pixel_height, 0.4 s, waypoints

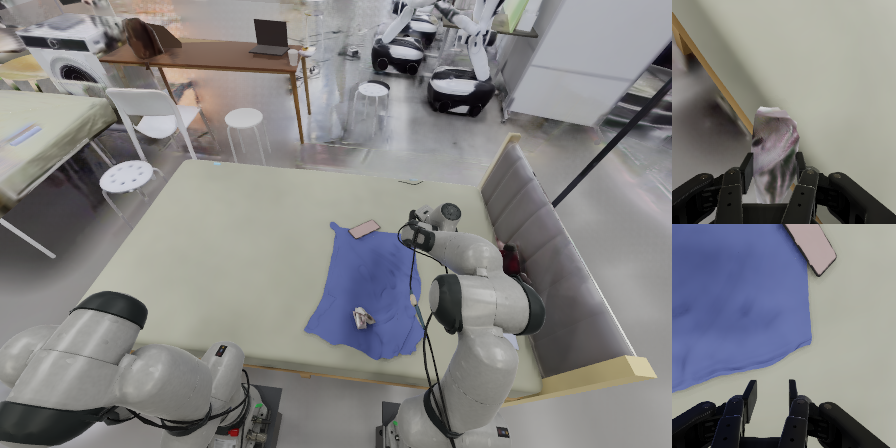R 416 978 727, 2 93 37, 19 -37 91, 35. L -631 1085 220, 4 83 55, 62 -45 64, 46. Camera 1655, 3 77 63, 100 -3 0

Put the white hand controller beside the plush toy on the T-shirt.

R419238677500500500499 L194323610488548495460
